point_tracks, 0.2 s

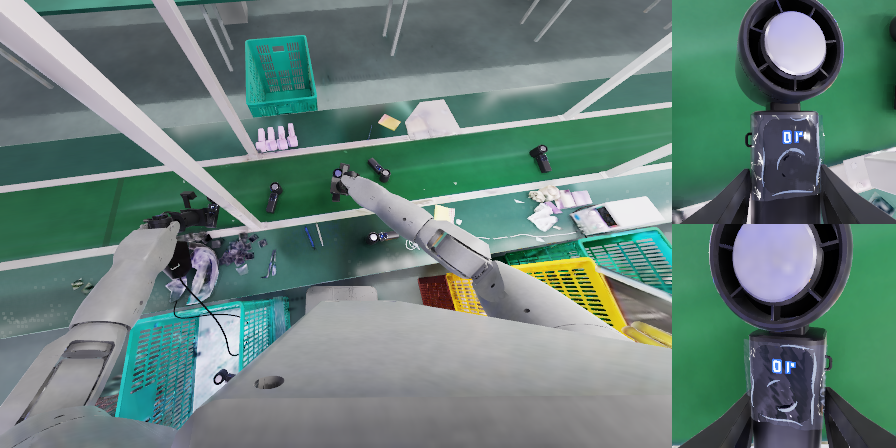R 6 -173 927, -24 -6 97, 96 13 25, 40. L -552 -48 830, 15 -27 95, 99 2 -16, 40. Base. Camera 918, 1 -33 -94
0: (344.2, 185.5, 0.811)
1: (331.4, 187.9, 0.919)
2: (343.1, 190.0, 0.934)
10: (186.2, 220.0, 0.716)
11: (217.0, 213.2, 0.825)
12: (204.9, 213.1, 0.834)
base: (0.000, 0.000, 0.000)

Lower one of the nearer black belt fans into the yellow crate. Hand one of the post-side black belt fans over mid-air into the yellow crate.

0: (345.4, 185.9, 0.806)
1: (336.5, 188.7, 0.920)
2: (340.4, 189.4, 0.925)
10: (188.7, 224.7, 0.713)
11: (214.7, 217.1, 0.826)
12: (210.6, 217.2, 0.828)
